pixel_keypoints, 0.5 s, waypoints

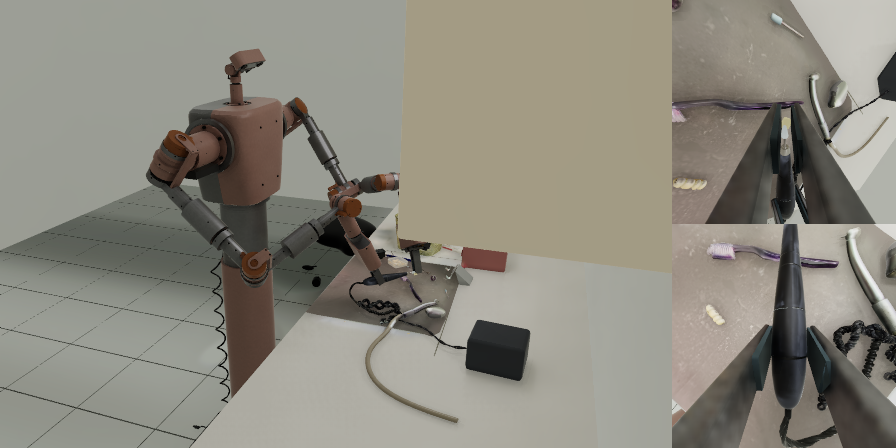R 132 169 1839, 43 79 44, 31 33 -89, 28. L 258 144 1879, 15 98 -13, 26 -16 -95, 8. Camera 859, 0 -94 -34

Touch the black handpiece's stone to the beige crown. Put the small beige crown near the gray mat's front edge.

R521537496535580489538583502 L575512500581567502580568498
